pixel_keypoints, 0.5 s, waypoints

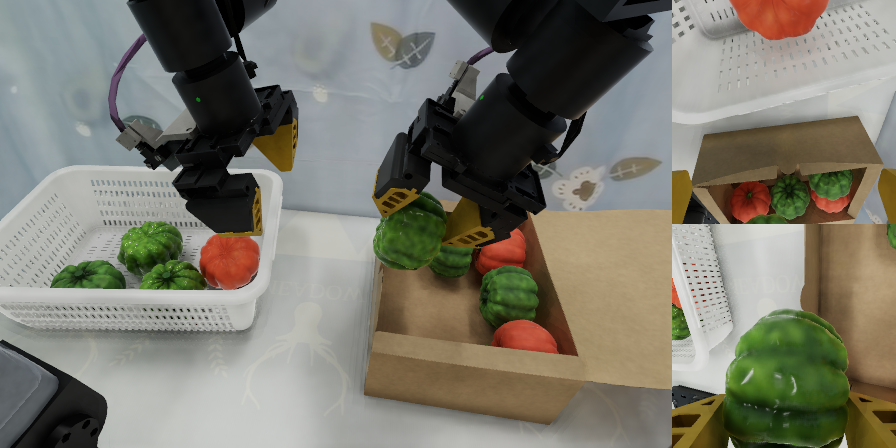R 75 -6 348, -40 56 72, 90 41 18, 52. L -70 -33 396, 26 70 67, 20 -71 67, 92. Camera 405, 3 -75 -66

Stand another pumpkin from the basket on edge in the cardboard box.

R686352482580519489647544459 L365305569410418564379521550
